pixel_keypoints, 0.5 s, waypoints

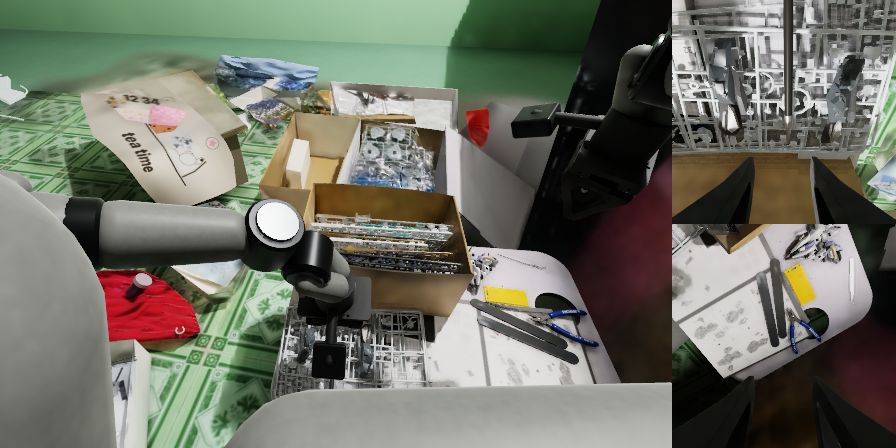R 312 -28 428, 7 61 79, 61 -65 45, 36. L 2 156 544, 3 60 80, -100 -5 7, 35. Base. Camera 615, -1 -69 -72

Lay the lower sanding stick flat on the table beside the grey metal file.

R815482638771597583772556586 L446582348429646363485653362 B500500500
